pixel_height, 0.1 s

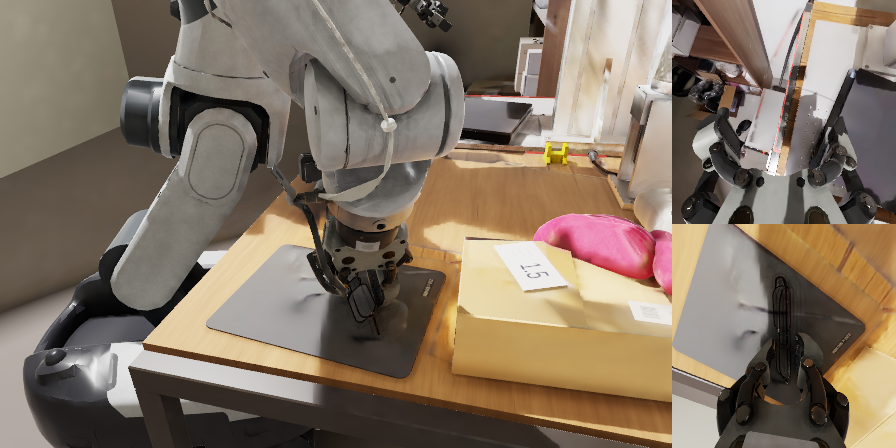R 13 311 442, -7 91 42, 98 -1 19, 26. L 271 136 1305, 79 61 -3, -6 3 -100, 121. Camera 325, -2 46 89, 100 4 0

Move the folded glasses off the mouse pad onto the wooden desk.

R354289015499500501487
